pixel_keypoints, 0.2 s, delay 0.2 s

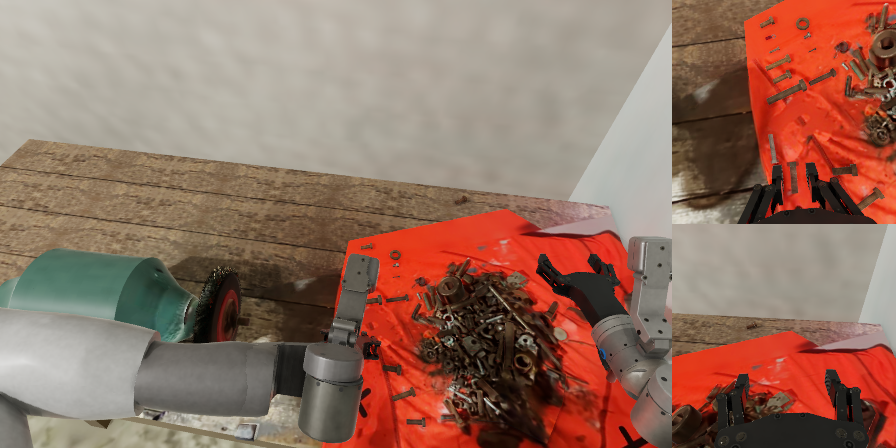R 370 59 673, 2 -56 83, 100 1 -2, 72. L 28 177 671, 15 4 99, 97 18 -16, 23. Camera 710, 0 -66 -75

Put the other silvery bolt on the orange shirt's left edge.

done
